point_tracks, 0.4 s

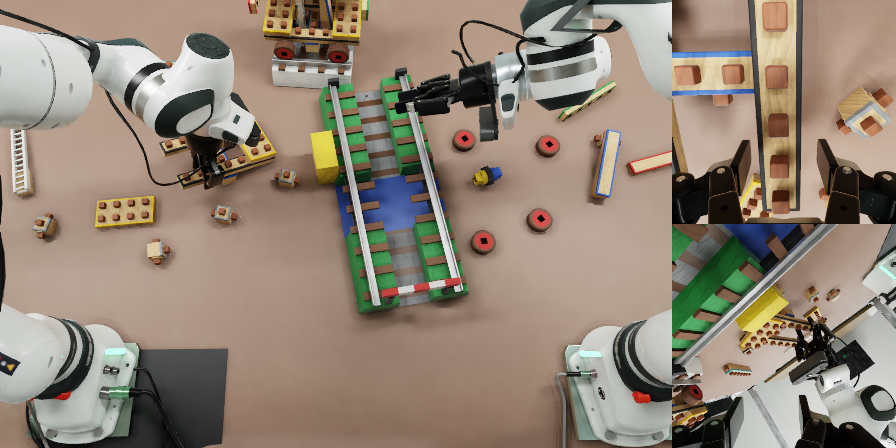R 128 -236 959, -93 13 35, -22 57 -79, 50. L -289 -106 1074, -25 51 83, 50 80 -34, 55. Camera 1035, -1 -35 -94
0: (464.9, 88.4, 0.917)
1: (404.0, 95.8, 0.987)
2: (399.9, 109.2, 0.932)
10: (204.6, 139.4, 0.975)
11: (210.3, 188.6, 1.061)
12: (196.2, 162.2, 1.087)

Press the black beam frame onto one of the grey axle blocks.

0: (464.9, 88.4, 0.917)
1: (403.9, 95.8, 0.987)
2: (399.8, 109.2, 0.932)
10: (205.9, 138.8, 0.981)
11: (211.4, 188.0, 1.067)
12: (196.8, 161.7, 1.093)
